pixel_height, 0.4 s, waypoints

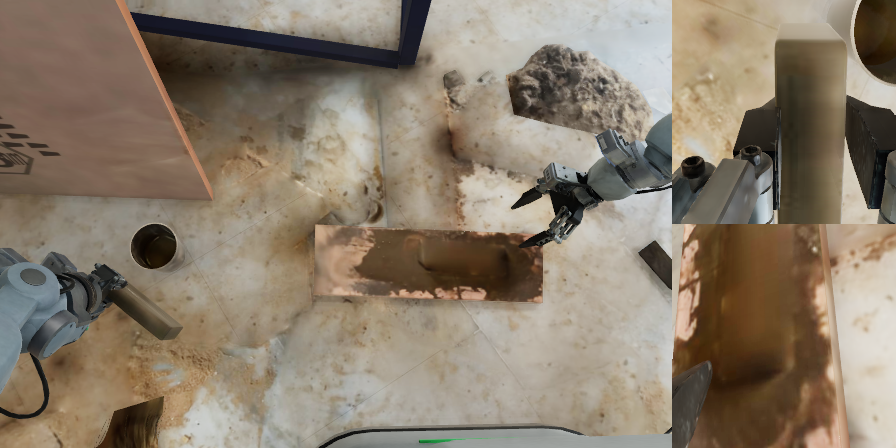R 332 1059 243, -66 69 -28, 3 41 91, 87. L -349 954 114, 1 98 18, 58 -16 80, 26. Camera 1125, 0 97 23, 100 0 0

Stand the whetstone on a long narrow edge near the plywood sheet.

R520227062500500499501 L059298122492481512486
